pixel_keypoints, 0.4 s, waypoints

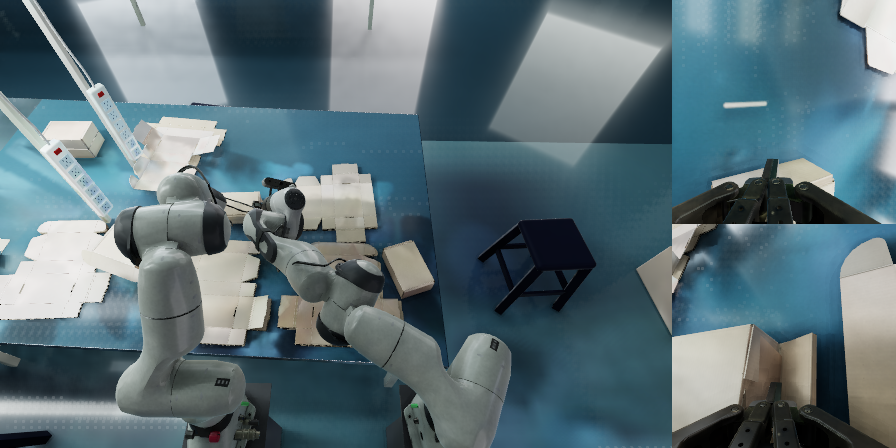R -284 -60 1420, -44 5 90, 89 16 43, 0. L -490 -61 1399, -4 8 100, -5 -100 8, 0. Camera 1170, 1 -56 -83

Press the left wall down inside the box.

R435471495424475495429476495 L364470500375471500375483500
